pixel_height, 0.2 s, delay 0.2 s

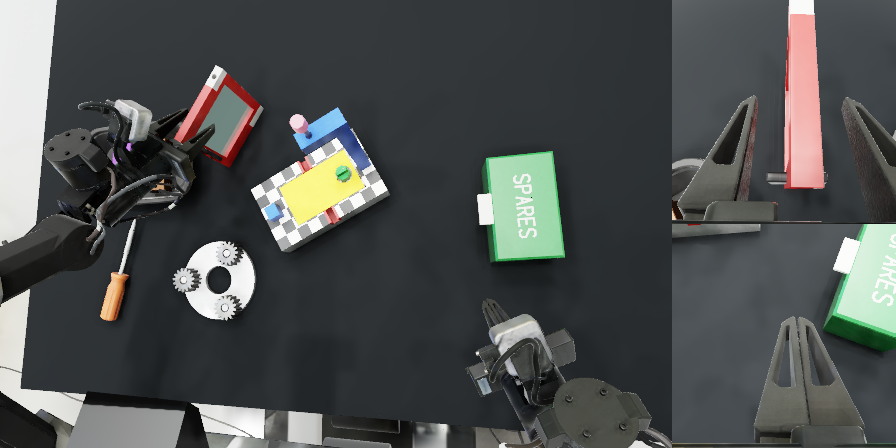R 61 555 -40, -34 59 74, 91 1 41, 0. L -354 589 231, 45 48 75, 86 0 -51, 49. Camera 730, -22 97 11, 98 22 0

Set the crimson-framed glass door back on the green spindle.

R490309175500500500540 L196123143501500500458
